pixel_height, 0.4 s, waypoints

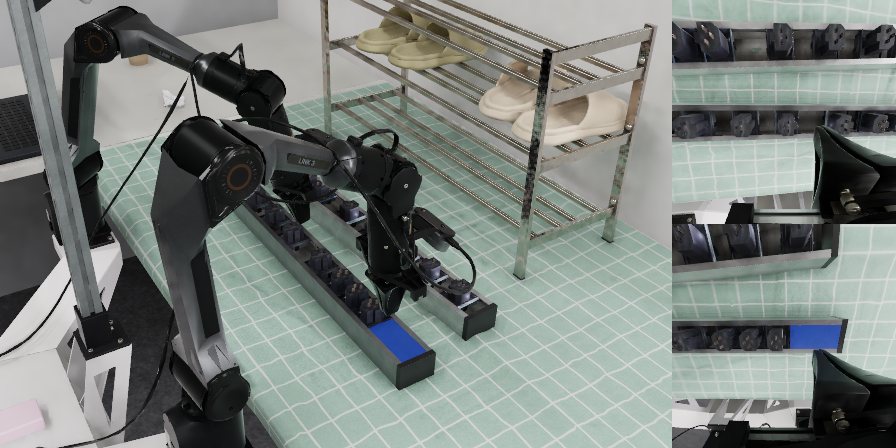R 80 673 831, 5 100 4, 52 1 -86, 0. L -54 671 1065, 24 97 5, 51 -8 -86, 0. Camera 777, 0 54 84, 100 0 0

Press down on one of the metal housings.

R393306100498500502500 L303224098500500502500
